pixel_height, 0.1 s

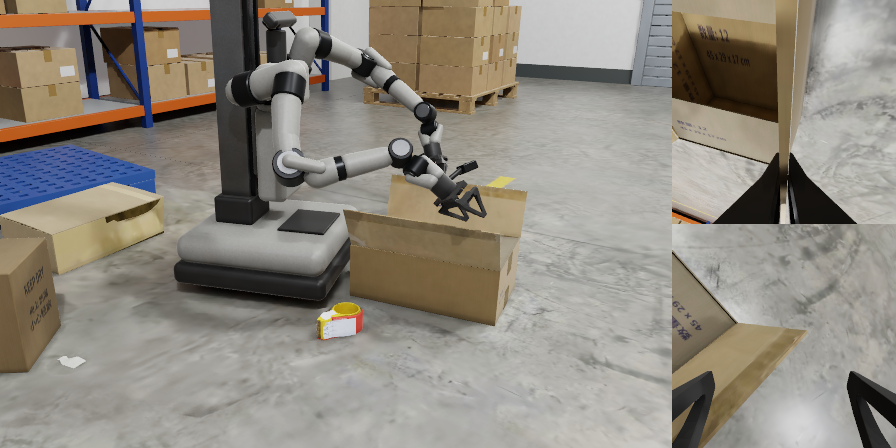R 356 533 1527, 74 66 -8, 28 -42 -86, 89. L 340 580 1962, 19 90 -39, 41 29 87, 4. Base. Camera 877, 0 34 94, 100 0 0

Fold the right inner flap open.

R470219316486487507500 L439185296500500500496 B500500500
